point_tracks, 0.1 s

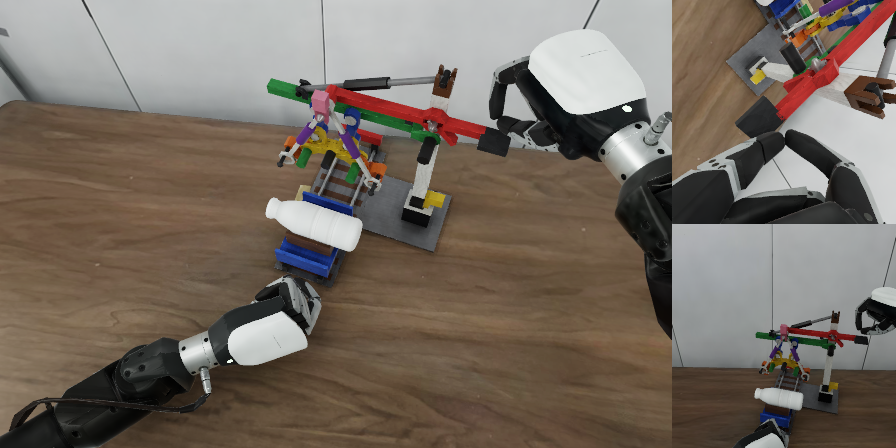R 186 -120 594, -19 11 97, -48 -88 1, 0, tips -5 147 172, -3 166 168, -12 129 110, -34 125 105, -51 127 109. L -60 77 757, 14 -62 77, 99 14 -7, 0, tips 48 147 165, 44 167 159, 41 132 105, 62 128 97, 78 128 96. Camera 759, -1 -47 -88
0: (566.3, 77.4, 0.477)
1: (504.8, 125.9, 0.594)
2: (496.3, 110.4, 0.594)
3: (-0.005, 0.147, 0.172)
4: (-0.003, 0.166, 0.168)
5: (-0.012, 0.129, 0.110)
6: (-0.034, 0.125, 0.105)
7: (-0.051, 0.127, 0.109)
10: (275.2, 343.2, 0.664)
11: (301.0, 278.1, 0.756)
12: (287.4, 276.1, 0.757)
13: (0.048, 0.147, 0.165)
14: (0.044, 0.167, 0.159)
15: (0.041, 0.132, 0.105)
16: (0.062, 0.128, 0.097)
17: (0.078, 0.128, 0.096)

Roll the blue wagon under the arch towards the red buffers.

0: (566.3, 77.3, 0.477)
1: (504.6, 125.8, 0.594)
2: (496.1, 110.3, 0.594)
4: (-0.003, 0.165, 0.167)
10: (277.0, 339.0, 0.663)
11: (302.9, 273.8, 0.754)
12: (289.2, 271.9, 0.756)
